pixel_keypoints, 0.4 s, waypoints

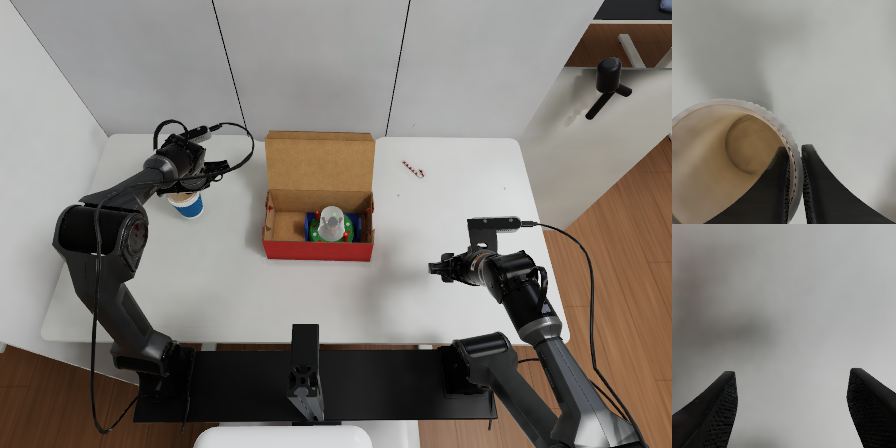R 254 84 824, -2 5 100, 100 0 2, 61. L -331 -89 965, -22 19 96, 87 -40 28, 6. Camera 933, 1 -48 -88

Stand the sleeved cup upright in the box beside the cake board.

R647567500606562500642562500 L390420381408437398399437405
